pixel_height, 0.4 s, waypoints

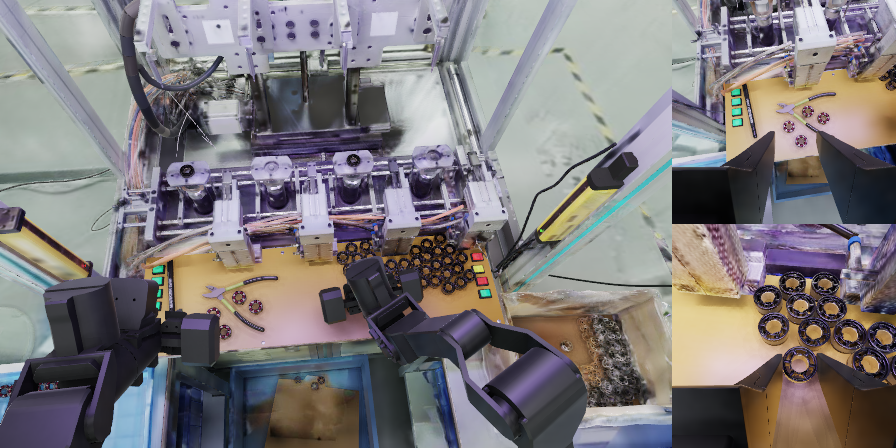R 61 811 283, -16 75 64, 97 0 24, 21. L -233 599 161, 3 79 61, 100 0 -5, 31. Camera 832, 1 89 45, 100 -1 0

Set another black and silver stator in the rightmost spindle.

R364280043500500500493 L166315233500500500501
